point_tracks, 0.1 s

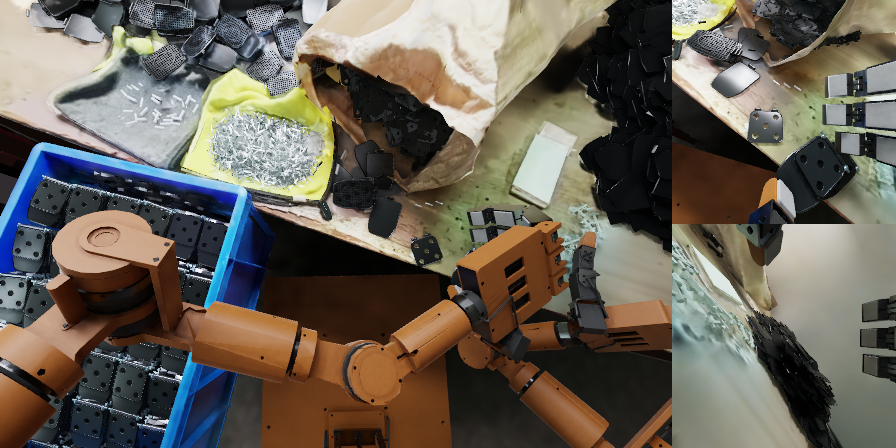R 495 36 538, -1 -85 53, -100 0 -1, 114, tips -129 -30 147, -227 -162 111, -204 -195 108, -176 -221 95. L 238 89 574, -44 2 90, 28 -94 17, 67, tips -130 50 137, -169 137 121, -133 156 128, -106 180 117. Camera 636, 1 -17 -98
0: (662.7, 314.5, 0.475)
1: (661.8, 244.7, 0.539)
2: (584.9, 244.8, 0.538)
3: (-0.129, -0.030, 0.147)
4: (-0.227, -0.162, 0.111)
5: (-0.204, -0.195, 0.108)
6: (-0.176, -0.221, 0.095)
10: (530.9, 281.4, 0.466)
11: (470.5, 249.6, 0.581)
12: (460.3, 295.6, 0.567)
13: (-0.130, 0.050, 0.137)
14: (-0.169, 0.137, 0.121)
15: (-0.133, 0.156, 0.128)
16: (-0.106, 0.180, 0.117)

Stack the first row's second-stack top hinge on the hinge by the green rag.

0: (662.8, 314.4, 0.474)
1: (661.8, 244.6, 0.539)
2: (585.0, 244.8, 0.537)
4: (-0.226, -0.162, 0.111)
10: (548.4, 275.2, 0.480)
11: (486.3, 245.2, 0.595)
12: (476.6, 289.4, 0.581)
13: (-0.129, 0.050, 0.137)
14: (-0.168, 0.137, 0.121)
